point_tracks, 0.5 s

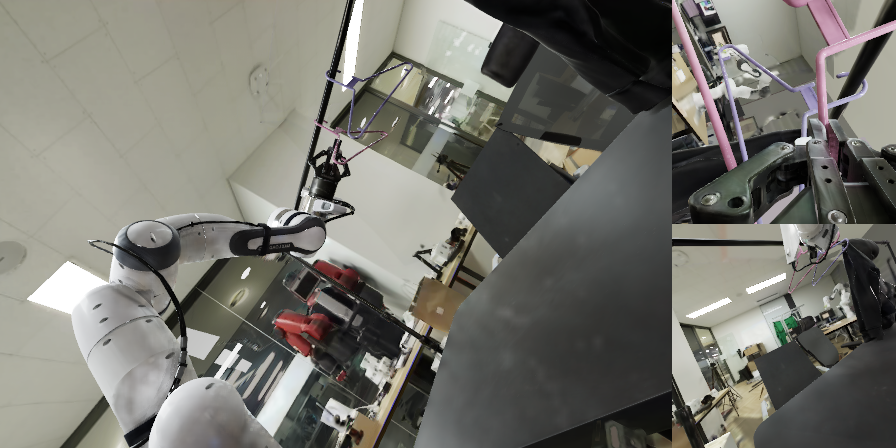R 3 -236 1006, 30 -95 -3, -95 -29 -13, 9. Camera 327, -85 -49 19
0: (325.0, 182.8, 1.010)
1: (341.9, 145.6, 1.008)
2: (332.4, 142.4, 1.005)

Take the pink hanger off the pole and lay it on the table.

0: (327.0, 181.2, 1.018)
1: (342.1, 143.7, 1.015)
2: (335.7, 141.5, 1.013)
